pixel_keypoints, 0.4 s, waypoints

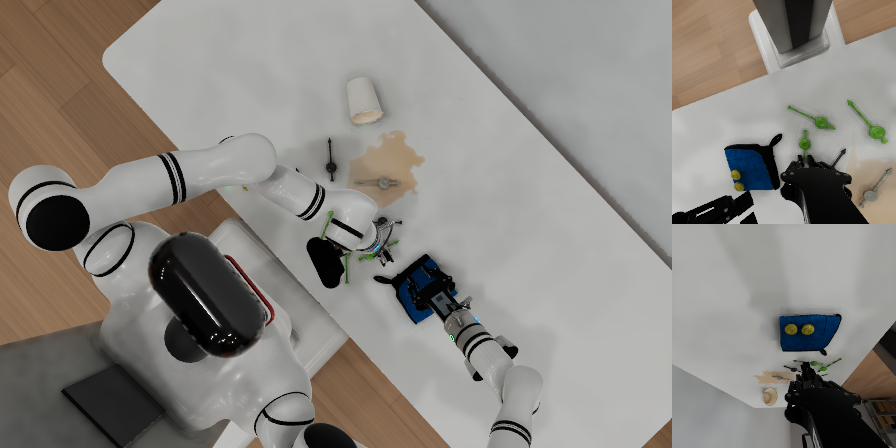R 165 103 1224, -39 -53 75, -82 56 -4, 29. L 100 49 1302, 23 14 96, -42 -88 23, 13. Camera 1321, 0 -7 -100

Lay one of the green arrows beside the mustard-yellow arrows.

R615635500592568500574587500 L537525505543522505550547504
